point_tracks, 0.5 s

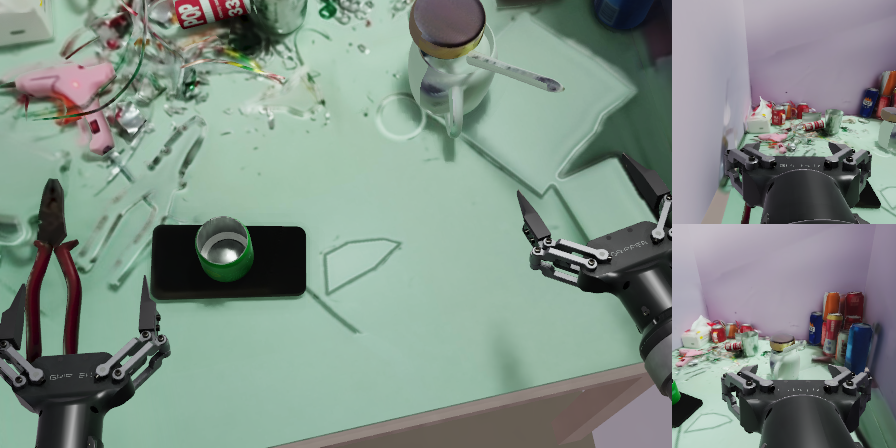R 209 -46 915, -35 -74 57, 93 -32 15, 102. L -215 47 874, -7 -80 59, 100 -7 2, 102. Camera 1008, 0 -36 -93
0: (640.0, 275.7, 0.846)
1: (508.3, 194.1, 0.905)
2: (630.7, 151.0, 0.924)
10: (72.3, 407.0, 0.803)
11: (155.8, 274.7, 0.876)
12: (12.8, 284.2, 0.873)

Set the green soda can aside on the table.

10: (124.2, 403.9, 0.845)
11: (217.2, 291.5, 0.921)
12: (83.0, 283.4, 0.924)
